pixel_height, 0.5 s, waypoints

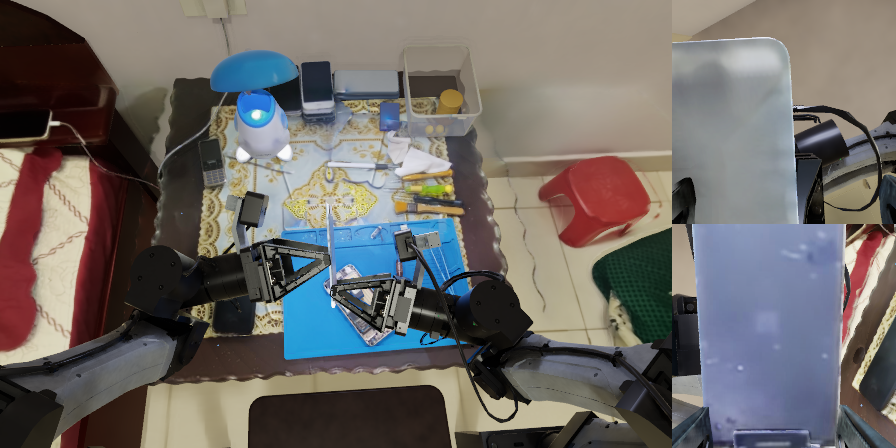R 9 559 157, -97 -3 24, 6 92 38, 60. L -20 518 188, 98 -9 19, 1 -90 -44, 89. Camera 731, 0 91 41, 100 0 0

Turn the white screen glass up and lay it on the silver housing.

R346288194504500506493 L330254213500500499501
